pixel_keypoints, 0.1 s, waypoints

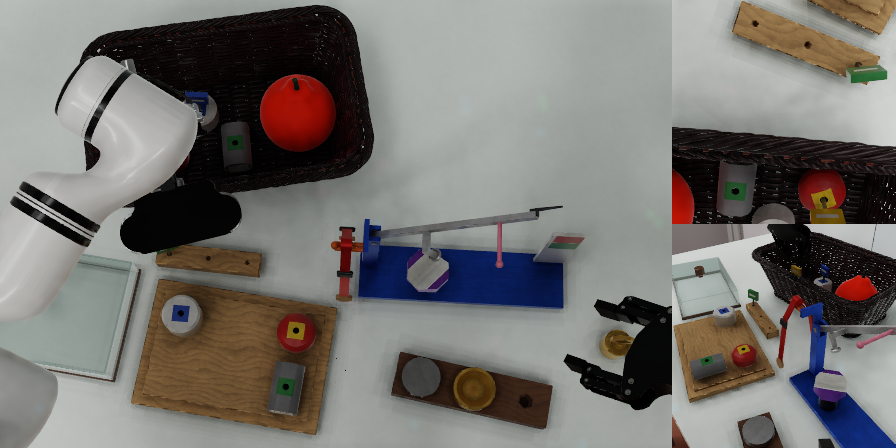R 231 101 861, -65 -19 73, 53 -81 25, 51. L -174 -89 990, -8 -4 100, -97 24 -7, 35. Camera 1025, 0 -29 -96

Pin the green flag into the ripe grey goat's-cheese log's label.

R873736499739726500778619501 L304414447289429453349408454
